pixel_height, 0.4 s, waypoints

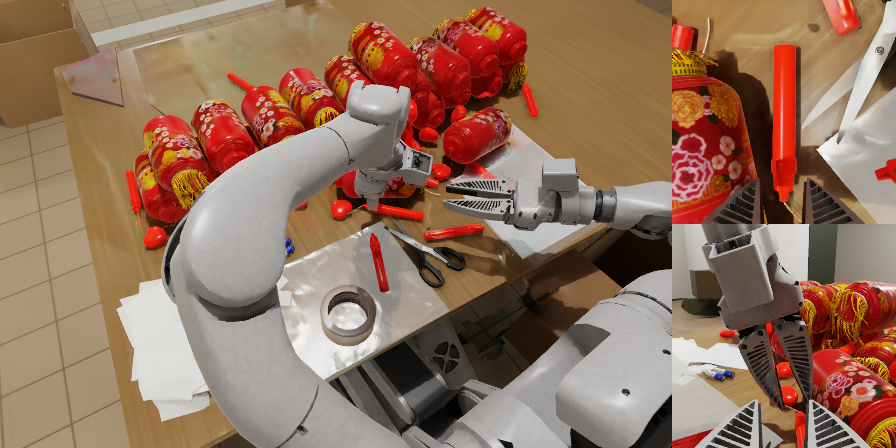R 228 615 510, -94 22 27, 28 0 96, 31. L 84 689 564, 7 95 29, -21 30 -93, 29. Camera 749, 0 81 58, 100 0 0

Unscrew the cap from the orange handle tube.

R452196135500500500502 L375207020500500500501
